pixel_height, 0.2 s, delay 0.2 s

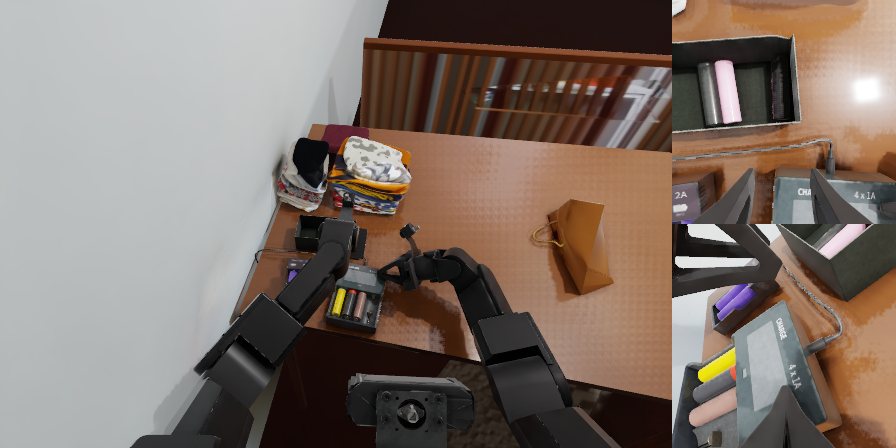R 101 827 527, -88 46 15, 41 53 74, 0. L 14 786 577, 9 87 48, 98 0 -19, 36. Camera 871, -1 77 63, 100 1 0

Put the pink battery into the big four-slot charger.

R384282022494500497500 L332226084497492501501
